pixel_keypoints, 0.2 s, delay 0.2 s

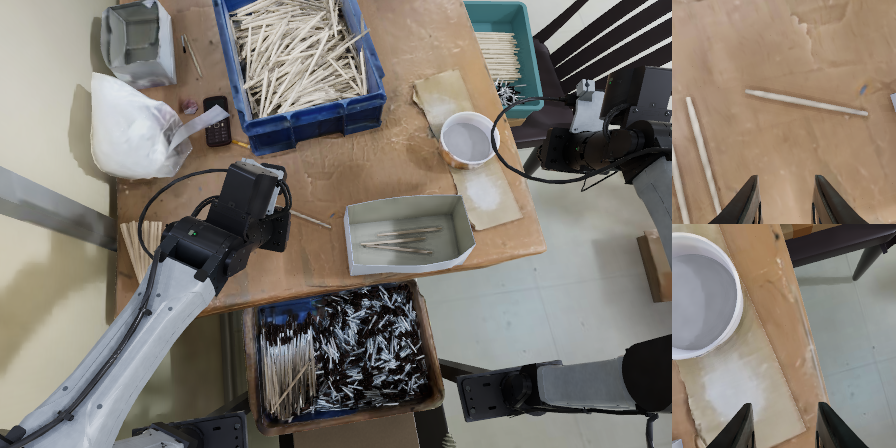R 390 -129 659, 5 -17 98, 99 11 -3, 31. L -116 -10 651, 11 -17 98, 98 18 -8, 28. Camera 760, 0 -29 -96

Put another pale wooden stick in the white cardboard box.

R756391500697392500729396500 L389518529421493527392496520
